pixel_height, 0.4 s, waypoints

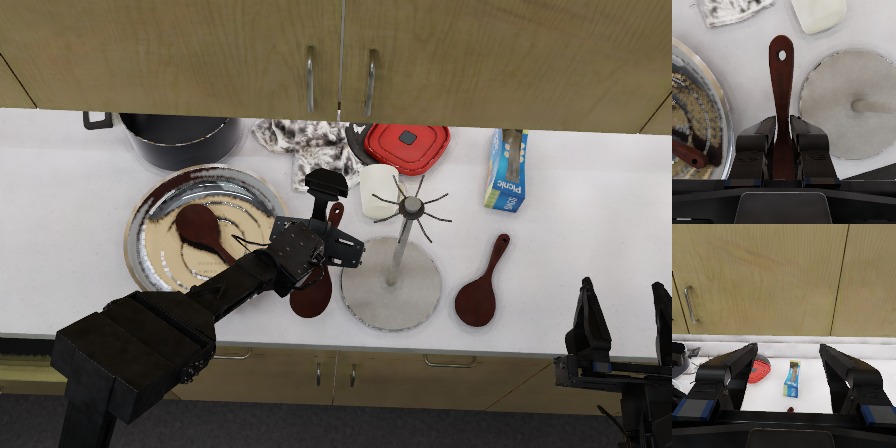R 312 555 217, 8 -8 99, 100 -2 -8, 65. L 2 908 434, 17 88 43, 94 -2 -33, 13. Camera 1021, 2 88 47, 100 -2 0

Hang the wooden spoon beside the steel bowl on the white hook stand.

R623290467500500500500 L321249183545537478487
